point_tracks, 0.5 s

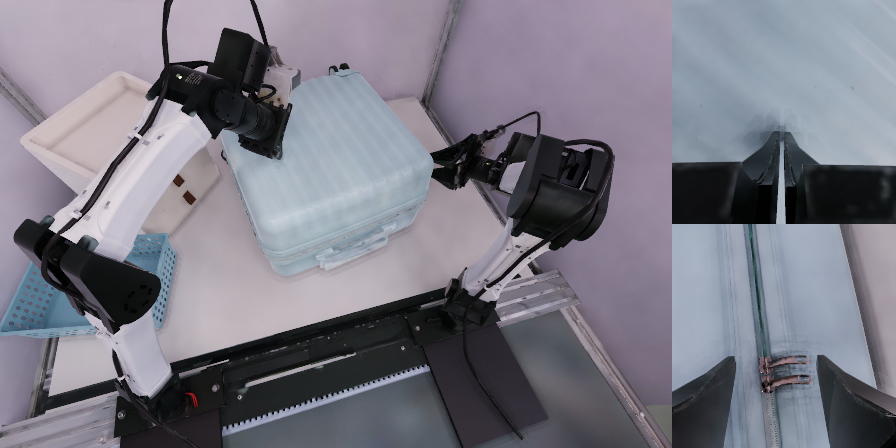R 245 -153 794, -72 -44 53, 29 51 81, 56. L -118 -148 631, 27 -8 96, 90 37 -22, 0. Camera 720, 0 -53 -85
0: (477.5, 181.2, 0.730)
1: (431.4, 153.9, 0.763)
2: (432.6, 173.7, 0.825)
10: (245.1, 140.8, 0.516)
11: (282.0, 152.6, 0.629)
12: (273.5, 149.5, 0.633)

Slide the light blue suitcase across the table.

0: (475.7, 183.1, 0.731)
1: (429.0, 156.6, 0.757)
2: (429.1, 174.4, 0.818)
10: (246.6, 150.5, 0.530)
11: (280.5, 166.2, 0.645)
12: (272.3, 163.1, 0.649)
